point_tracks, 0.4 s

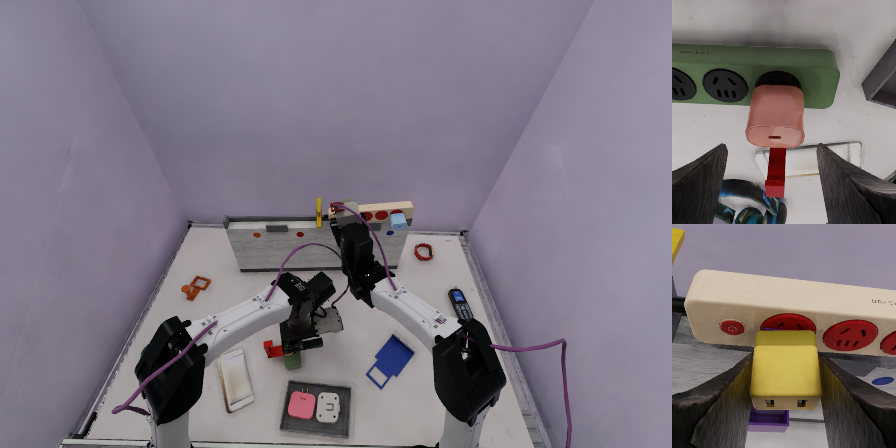R 44 1 829, -3 -66 75, 98 -18 -12, 41. L -128 313 782, -3 65 76, 22 74 -63, 63. Camera 880, 3 -69 -72
0: (354.6, 255.2, 0.739)
1: (341.0, 226.3, 0.833)
2: (361.6, 222.5, 0.825)
10: (284.4, 321.3, 0.691)
11: (290.9, 354.3, 0.755)
12: (287.4, 324.0, 0.808)

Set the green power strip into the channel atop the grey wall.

0: (350.7, 257.2, 0.758)
1: (344.7, 227.9, 0.850)
2: (351.3, 226.6, 0.848)
10: (284.2, 321.2, 0.691)
11: (290.9, 354.3, 0.755)
12: (287.4, 323.9, 0.808)
